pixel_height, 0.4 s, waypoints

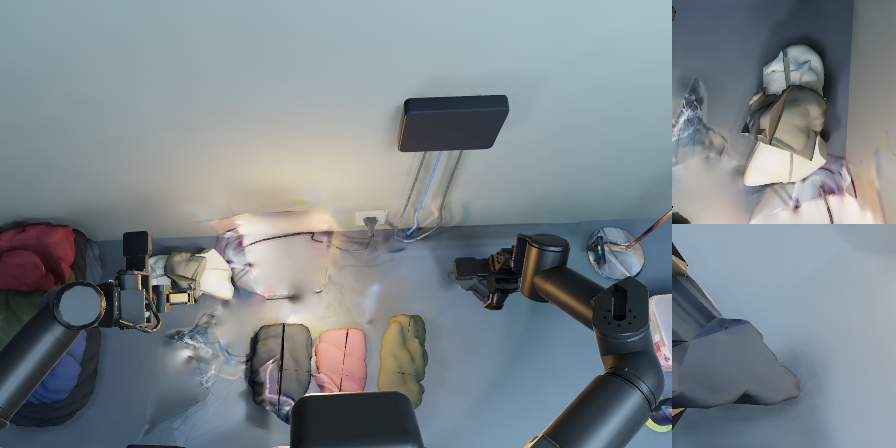R 374 1307 412, -10 99 0, -4 0 100, 84. L -363 1128 327, -2 97 26, 100 0 9, 107. Camera 1328, 0 91 41, 100 0 0

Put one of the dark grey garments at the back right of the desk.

R486289017500499500523 L162301200500500500500
